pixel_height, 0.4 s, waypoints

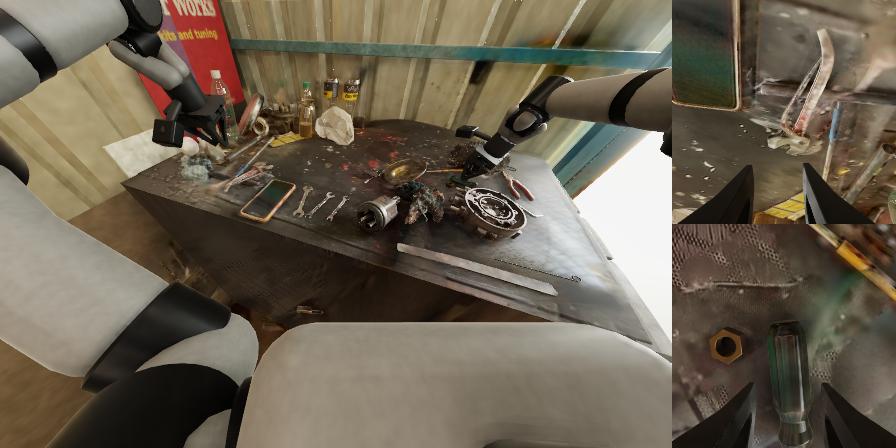R 404 333 542, -22 95 23, 73 0 68, 34. L -276 202 473, 6 95 29, -98 0 19, 25. Base. Camera 373, 0 71 70, 100 0 0

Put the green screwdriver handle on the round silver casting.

R463180018500500500501 L219141170500500500501 B500500500
